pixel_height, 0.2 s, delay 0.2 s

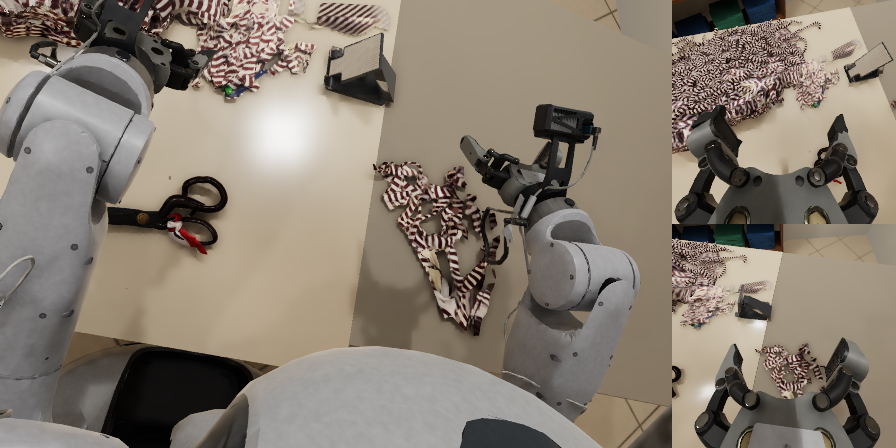R 515 640 276, 2 55 83, 100 -2 -1, 121. L 42 632 351, 25 58 78, 95 3 -33, 121. Camera 861, 37 91 20, 92 -38 0

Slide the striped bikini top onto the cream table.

R496163192479489494476
